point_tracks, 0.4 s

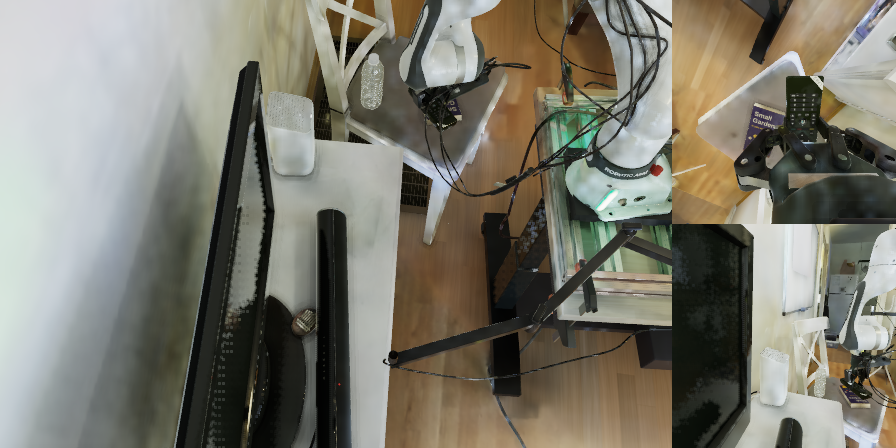R 261 -321 1612, 1 44 90, -87 45 -21, 54. Camera 1296, 1 -46 -89
0: (439.5, 75.2, 1.504)
1: (444.3, 99.1, 1.620)
2: (421.4, 110.5, 1.604)

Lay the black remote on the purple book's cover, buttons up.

0: (443.7, 63.3, 1.563)
1: (442.2, 91.8, 1.672)
2: (431.1, 95.2, 1.666)
